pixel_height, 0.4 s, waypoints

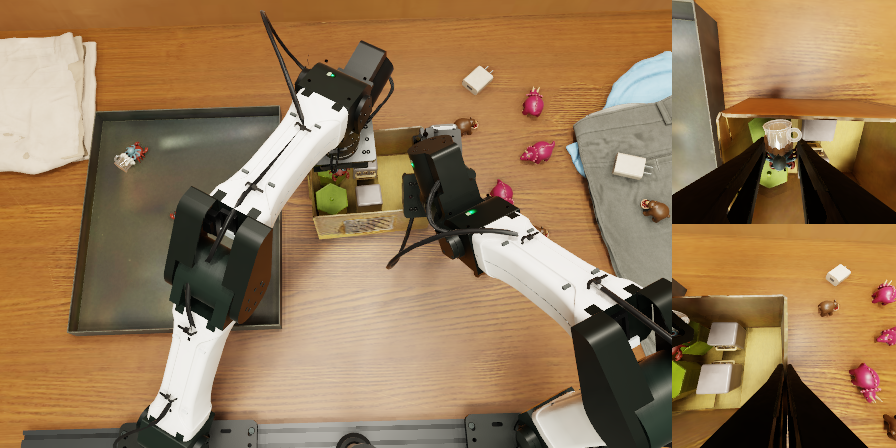R 137 809 372, -4 75 66, 100 -1 7, 4. L -3 819 408, -1 99 16, 100 0 9, 35. Camera 898, -1 94 34, 100 1 0

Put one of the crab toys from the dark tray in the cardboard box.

R428177090500500500496 L334164067499500505465
